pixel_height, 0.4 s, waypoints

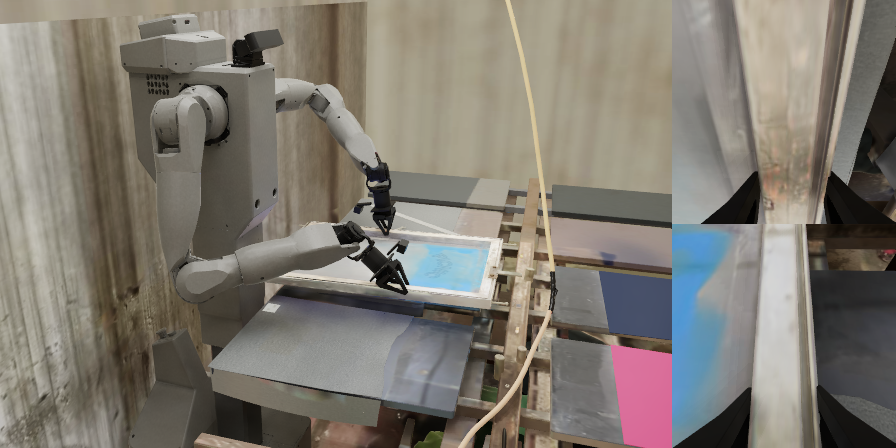R 192 781 1616, 73 64 -24, -30 -1 -95, 37. L 177 786 2087, 17 98 -6, 30 0 95, 37. Camera 873, 0 34 94, 100 0 0

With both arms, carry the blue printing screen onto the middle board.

R410283084499500498463 L392228077500499499463
